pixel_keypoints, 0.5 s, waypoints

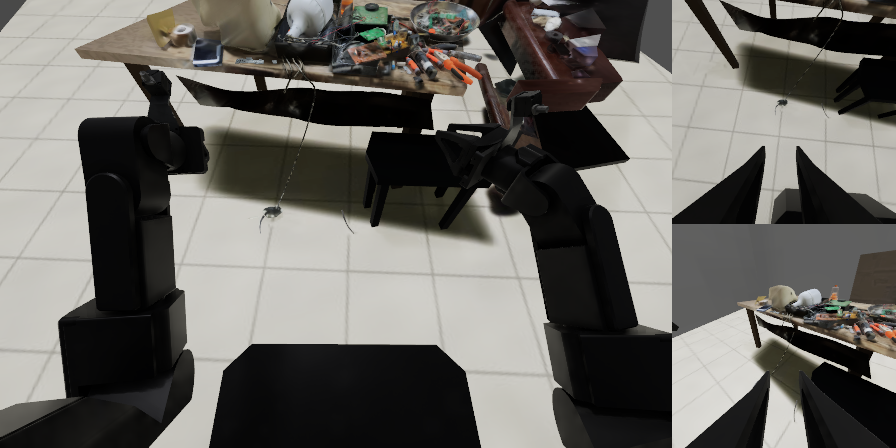R 189 -153 459, -60 -63 50, 80 -48 36, 29. L -248 -121 480, -4 -17 99, 100 -4 3, 31. Base. Camera 475, 0 -50 -86

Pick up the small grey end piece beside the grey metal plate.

R675422500600374498621357502 L319387500376397500344399500 B520499500
